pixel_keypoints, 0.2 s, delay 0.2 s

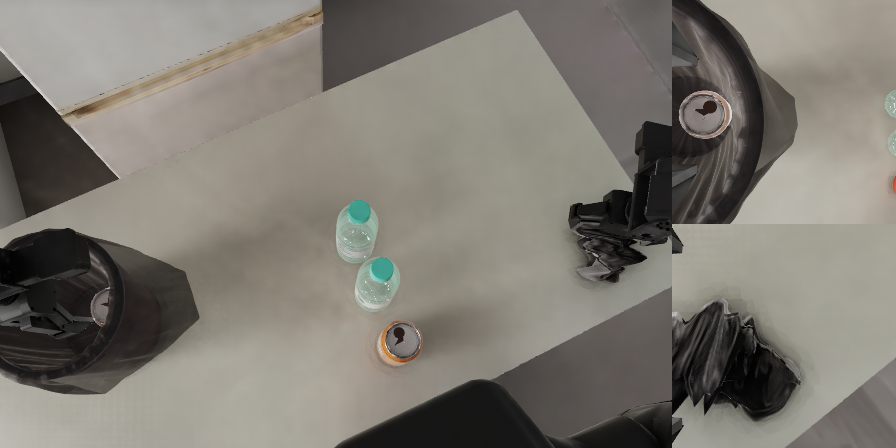R 443 14 1017, 0 27 96, 97 24 -6, 106. L -342 93 818, 30 18 94, 25 93 -26, 72. Camera 1050, 0 -27 -96

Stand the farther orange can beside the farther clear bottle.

R800481500728498500805526500 L185598536258660531248559532
